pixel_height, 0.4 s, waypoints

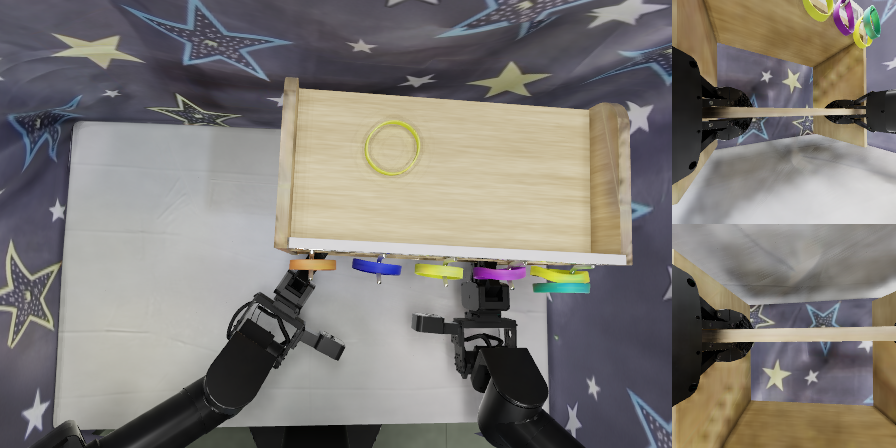R 294 717 47, 1 4 100, 1 -100 4, 14. L 33 713 39, 55 4 83, -2 100 -3, 15. Camera 852, 4 100 6, 100 -4 0

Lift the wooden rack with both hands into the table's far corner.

R511221137504505498486 L367228139502502498485
